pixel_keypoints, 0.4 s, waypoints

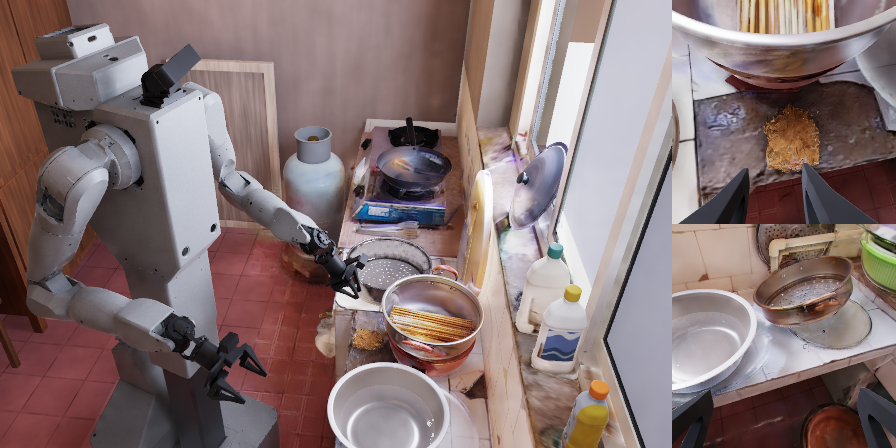R -193 371 1357, 84 53 -14, -44 49 -75, 89. L 62 205 1776, 60 74 30, -29 55 -78, 32. Base. Head 18 54. Camera 1358, 0 -83 -56

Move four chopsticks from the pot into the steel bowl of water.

R375697500429717500403766500 L519548474541600477545587473 B500500500
